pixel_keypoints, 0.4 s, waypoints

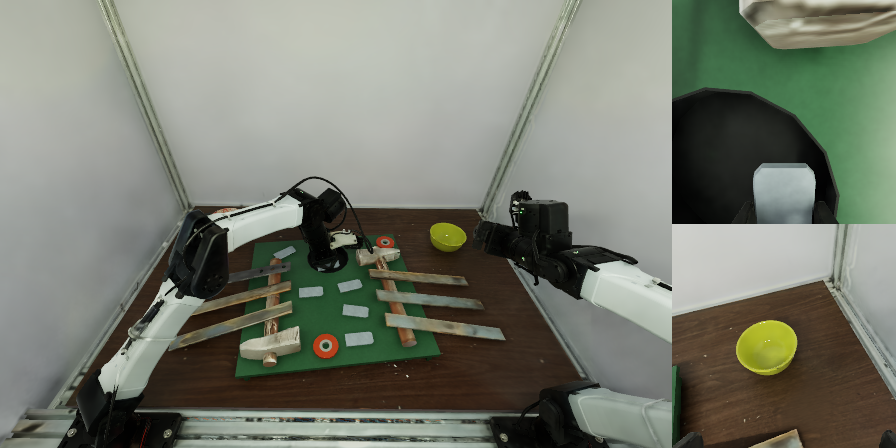R 382 28 686, 12 -17 98, 97 22 -8, 88. L -22 111 830, 21 64 74, 19 71 -68, 29. Camera 665, 1 -77 -63

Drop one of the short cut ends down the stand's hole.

R685537500 L481512498493555508491542493
